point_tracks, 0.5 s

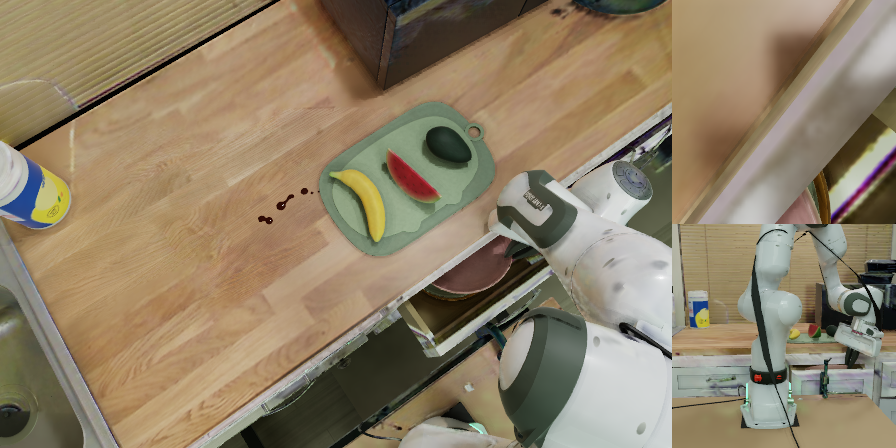R 347 59 1089, -24 35 90, 94 33 12, 5. Camera 991, 0 -25 -97
0: (546.5, 233.1, 0.981)
1: (505.2, 251.5, 1.088)
2: (516.5, 255.5, 1.091)

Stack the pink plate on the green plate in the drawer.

0: (539.3, 253.3, 0.994)
1: (497.2, 253.9, 1.106)
2: (505.8, 255.8, 1.111)
